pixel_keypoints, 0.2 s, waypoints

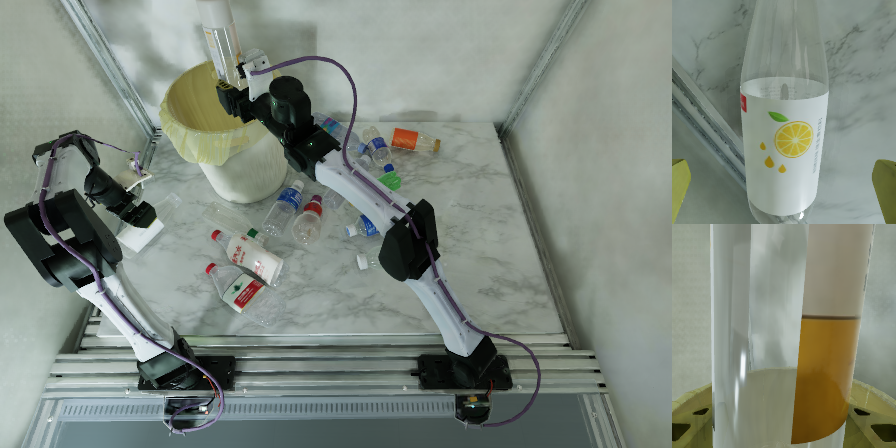R -207 -297 720, -69 -68 26, 72 -59 37, 55. L -506 -29 880, 5 42 91, 86 44 -25, 93. Camera 851, 1 -51 -86

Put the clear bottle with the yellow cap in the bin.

R437337502393291513406280493 L268446500316497500284468500
